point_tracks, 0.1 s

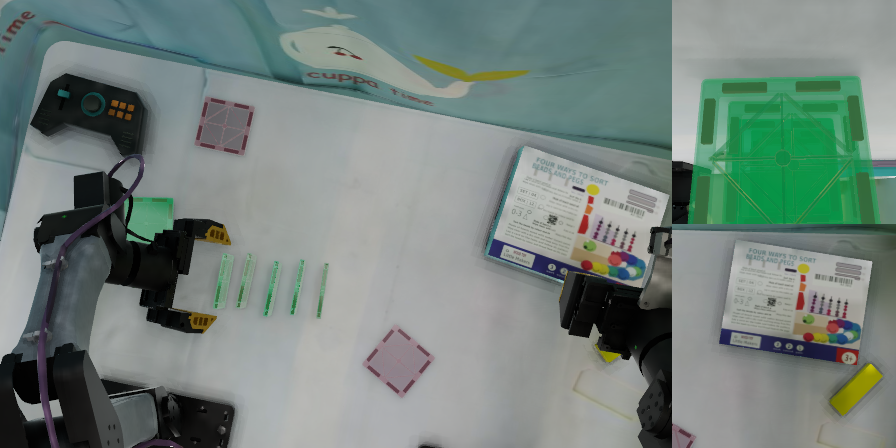R 304 69 783, 9 -38 92, 99 17 -3, 93. L -165 74 1029, 69 20 69, 17 -98 11, 92. Camera 1087, 1 -9 -100
0: (668.4, 353.2, 0.672)
1: (577.1, 281.5, 0.784)
2: (686.5, 300.1, 0.782)
10: (136.2, 264.9, 0.945)
11: (221.8, 238.2, 1.035)
12: (206.2, 320.2, 1.023)

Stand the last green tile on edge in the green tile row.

0: (668.5, 353.3, 0.672)
1: (577.1, 281.5, 0.784)
2: (686.6, 300.2, 0.781)
10: (130.8, 263.7, 0.942)
11: (217.1, 237.1, 1.032)
12: (201.1, 319.6, 1.020)
